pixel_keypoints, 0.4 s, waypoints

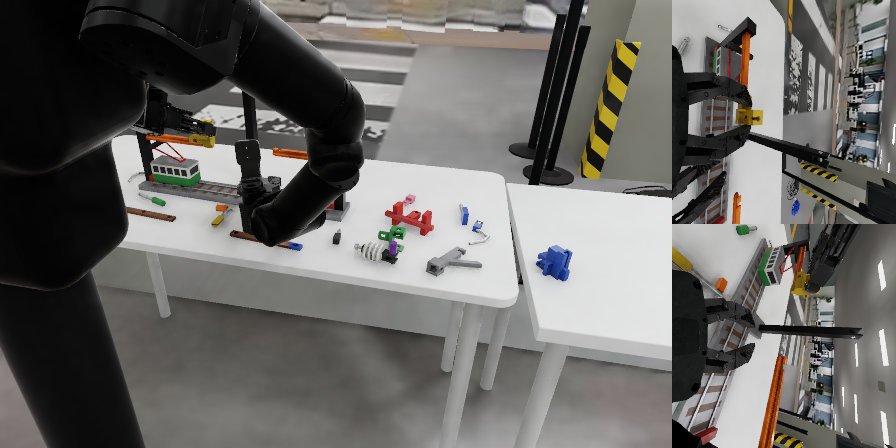R -184 -107 1164, -11 -34 94, 99 -10 8, 32. L -323 -225 1149, 25 1 97, 96 14 -25, 33. Camera 559, 1 -86 -50

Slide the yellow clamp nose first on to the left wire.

R454456462428452456444437463 L336344485376362485354359487
